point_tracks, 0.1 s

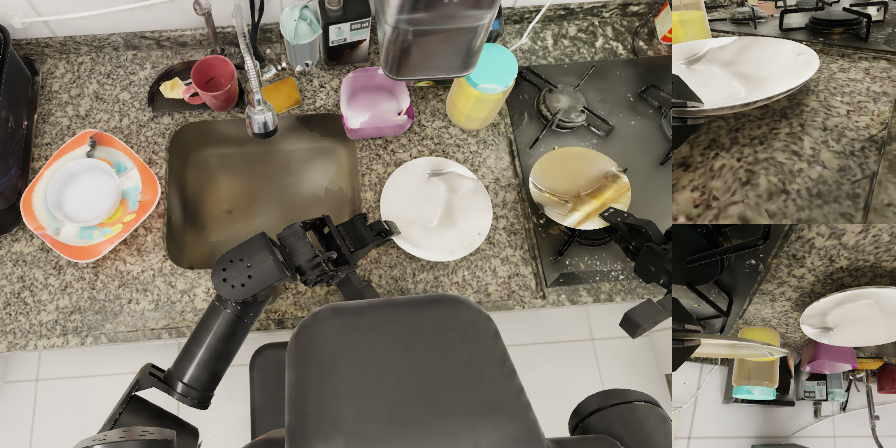R 448 -11 865, -51 -62 59, -19 -59 -78, 3. L 100 12 961, 71 -17 69, -52 53 67, 4. Camera 957, 0 -31 -95
0: (675.2, 266.5, 0.794)
1: (608.4, 221.4, 0.874)
2: (611.5, 213.0, 0.856)
10: (345.2, 243.6, 0.879)
11: (387.1, 234.1, 0.970)
12: (395.1, 227.1, 0.953)

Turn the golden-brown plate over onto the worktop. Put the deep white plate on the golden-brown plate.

0: (675.8, 266.0, 0.794)
1: (609.4, 220.0, 0.872)
2: (612.1, 212.7, 0.857)
10: (346.6, 244.4, 0.879)
11: (389.0, 234.5, 0.968)
12: (395.6, 228.8, 0.955)
